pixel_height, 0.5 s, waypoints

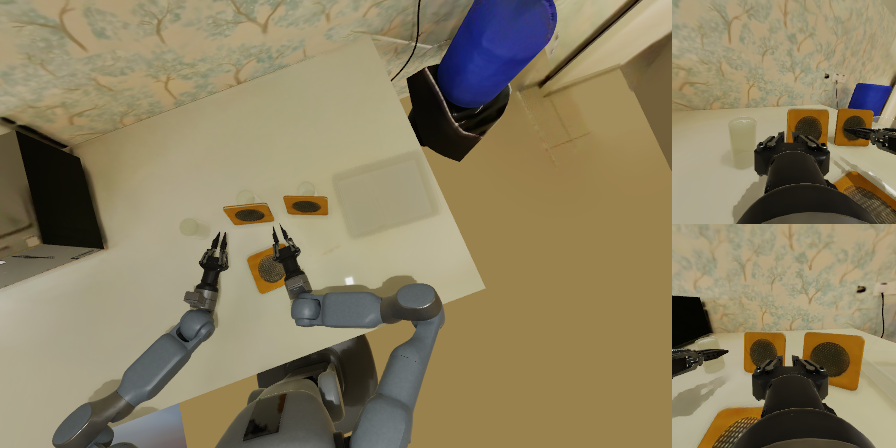R -200 1168 136, -37 25 90, 93 3 37, 20. L -384 1171 111, 13 25 96, 99 -9 -12, 19. Camera 1273, 0 99 13, 100 0 0

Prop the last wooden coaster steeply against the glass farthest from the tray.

R283241108436488485498 L230254108438489483499
